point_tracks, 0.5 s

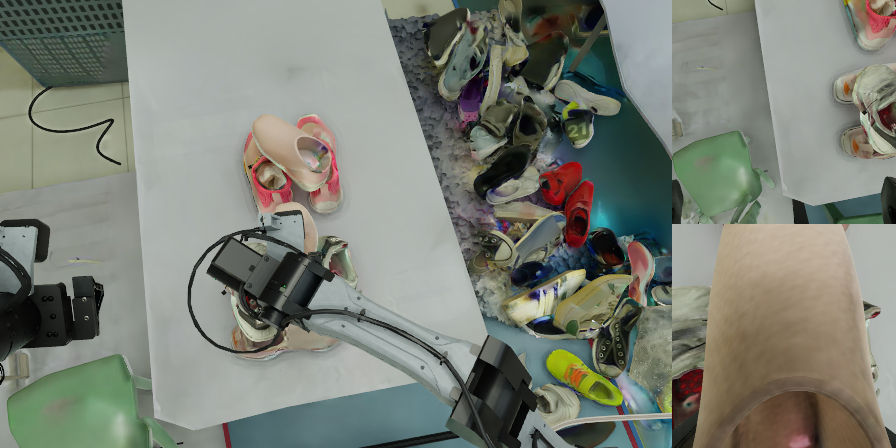R -69 73 860, -2 -11 99, 99 -13 0, 57. L -333 83 639, -4 -15 99, 100 -5 3, 97. Camera 1052, 0 -36 -93
0: (287.1, 286.8, 0.741)
1: (268.8, 273.2, 0.860)
2: (316.5, 266.9, 0.860)
10: (-5.6, 329.8, 0.520)
11: (103.9, 291.9, 0.641)
12: (3.1, 297.5, 0.637)

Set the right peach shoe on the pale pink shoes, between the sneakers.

0: (287.2, 293.3, 0.767)
1: (276.2, 277.4, 0.888)
2: (316.3, 273.1, 0.885)
10: (-5.4, 329.7, 0.521)
11: (104.4, 291.7, 0.641)
12: (2.8, 297.4, 0.637)
